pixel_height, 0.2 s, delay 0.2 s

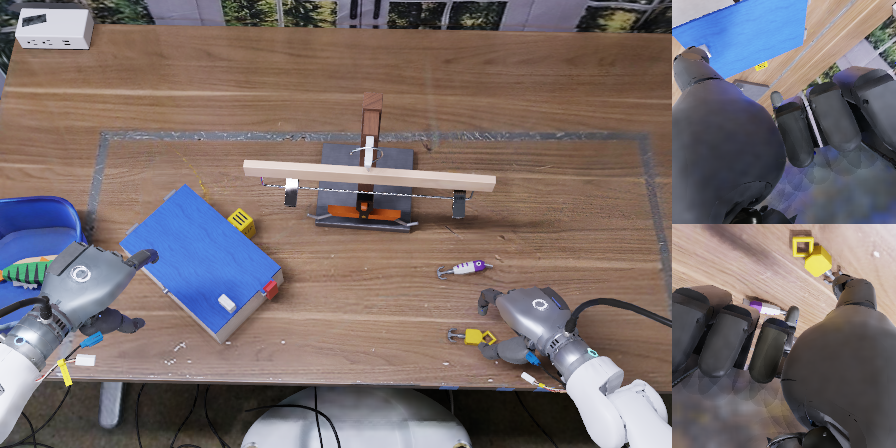R 241 1126 311, -17 98 4, -9 3 -100, 44, tips -76 -134 228, -74 -189 229, -35 -148 128, -15 -150 123, 1 -156 118. L -280 974 324, 4 97 26, 14 -26 96, 78, tips -68 126 221, -68 218 221, -27 155 120, -5 155 118, 13 161 109. Camera 1195, 0 92 40, 100 0 0

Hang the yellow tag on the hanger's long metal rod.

R484330058498498501502t500500500i500500500 L138292221500500500502t500500500i500499500r500500500
